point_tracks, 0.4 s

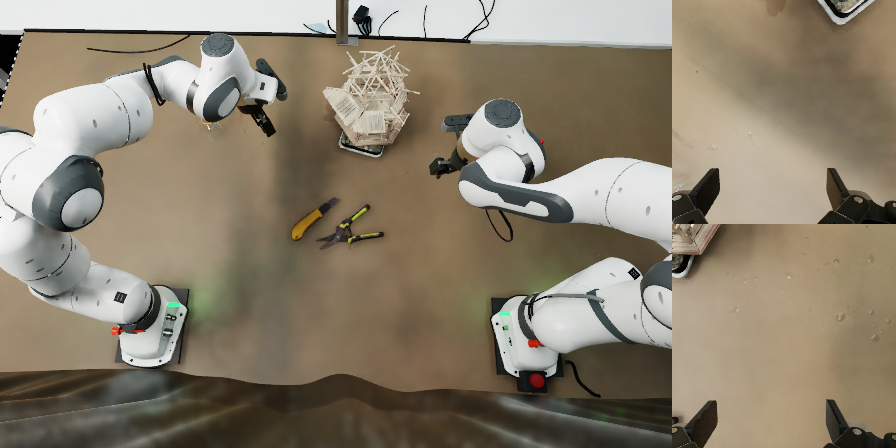R 322 -135 1187, 0 23 97, 100 -9 2, 90. L -211 -287 1243, 10 27 96, 57 78 -27, 90. Camera 1273, -1 -32 -95
0: (466.4, 158.1, 1.070)
1: (433.8, 176.3, 1.186)
2: (473.7, 172.9, 1.188)
10: (250.3, 101.3, 1.128)
11: (272.3, 137.7, 1.227)
12: (252.4, 110.5, 1.258)

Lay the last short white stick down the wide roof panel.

done
